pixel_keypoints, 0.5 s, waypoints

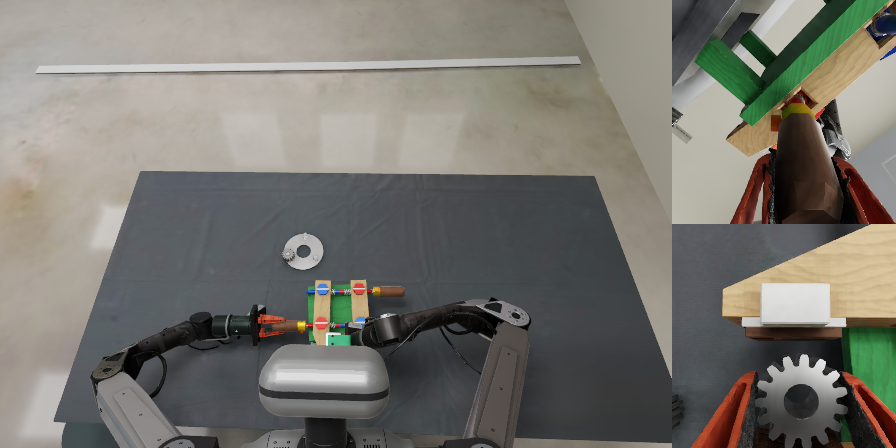R 20 348 1061, -48 43 77, 2 -87 50, 43. L -158 294 1103, 100 -2 -3, -3 -96 -29, 29. Camera 1212, -2 -50 -87

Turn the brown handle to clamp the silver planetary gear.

R529677498506695507506684487 L404652501445651501445651505
